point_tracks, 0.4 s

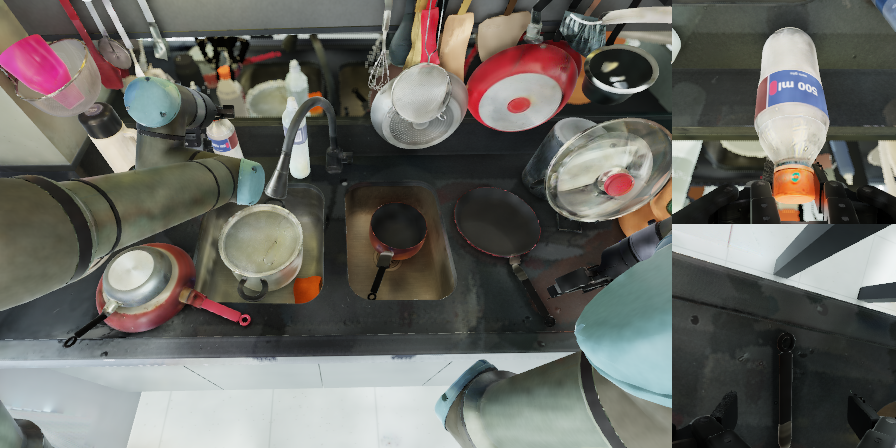R 468 135 713, -26 50 82, -94 6 -34, 88. L -291 -265 844, -1 -25 97, -100 1 -1, 32. Camera 922, 0 -55 -83
0: (620.9, 266.7, 0.615)
1: (584.5, 287.3, 0.731)
2: (546.5, 293.7, 0.695)
10: (196.8, 110.4, 0.727)
11: (204.3, 113.9, 0.843)
12: (226.1, 113.7, 0.844)

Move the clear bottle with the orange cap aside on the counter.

0: (620.8, 266.5, 0.615)
1: (584.5, 287.3, 0.731)
2: (546.4, 293.6, 0.695)
10: (196.1, 109.2, 0.724)
11: (210.5, 112.6, 0.841)
12: (219.0, 112.5, 0.841)
